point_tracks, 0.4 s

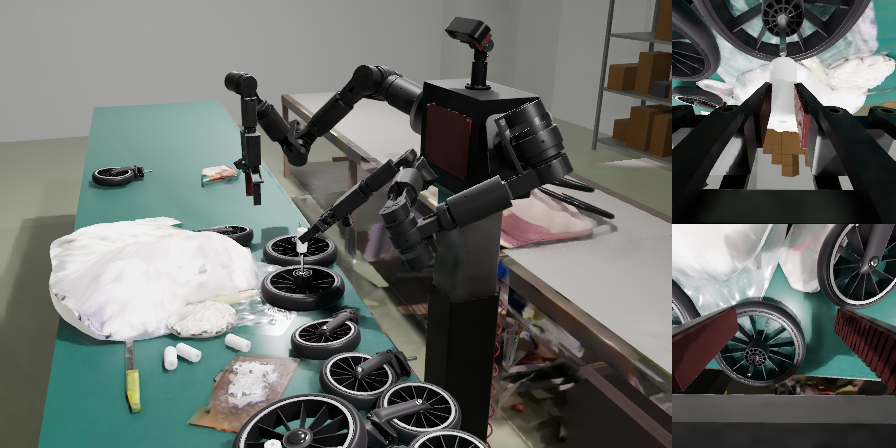R -256 -72 2265, 1 94 34, -34 -32 89, 86. L -83 33 2004, -74 57 36, -20 32 -93, 20. Camera 897, 0 -94 -34
0: (251.7, 163.4, 2.224)
1: (257.7, 205.7, 2.218)
2: (249.7, 196.0, 2.312)
10: (338.1, 210.8, 1.962)
11: (304.2, 238.6, 1.986)
12: (307.7, 233.7, 2.023)

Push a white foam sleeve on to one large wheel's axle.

10: (338.3, 212.4, 1.964)
11: (304.6, 239.8, 1.990)
12: (307.5, 235.5, 2.022)
